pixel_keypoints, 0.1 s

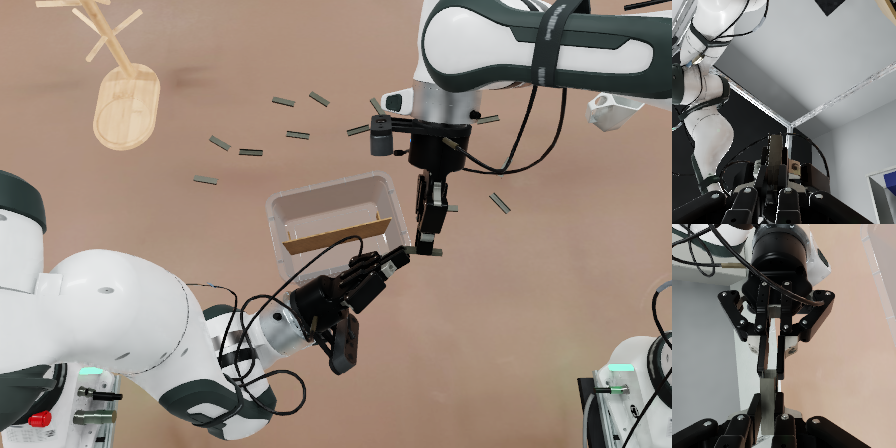R 125 28 766, -7 93 37, 6 -36 93, 16. L 90 47 778, 80 -52 -30, 8 -40 91, 13. Camera 1037, -1 -36 -93

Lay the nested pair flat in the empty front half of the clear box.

R598407503588534511587526492 L496609501562545493563553508
